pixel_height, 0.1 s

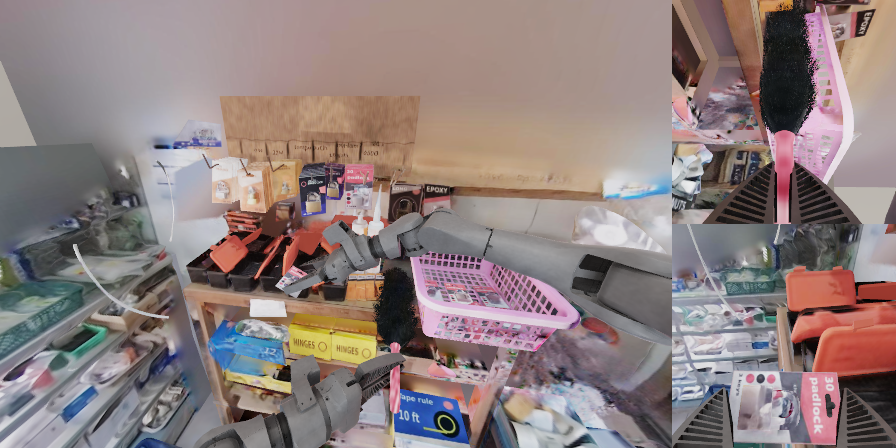R -106 394 575, -83 51 22, 25 0 97, 101. L 129 451 360, 86 3 51, 3 -100 1, 12. Base. Camera 492, 0 37 93, 100 -1 0

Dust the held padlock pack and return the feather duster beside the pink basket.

R300270100501500499489 L396348039501500501488
